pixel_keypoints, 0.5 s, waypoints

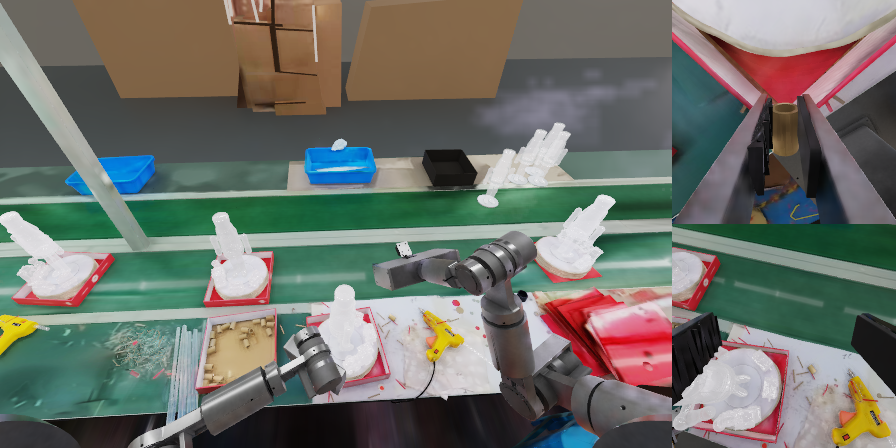R 142 101 745, -24 6 97, 95 -21 25, 78. L -49 447 844, 4 68 73, 82 39 -41, 13. Base. Camera 975, 0 -73 -68

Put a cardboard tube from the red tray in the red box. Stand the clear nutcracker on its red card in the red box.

R586557512547558513578546509 L484700521489729514483721510 B500500500
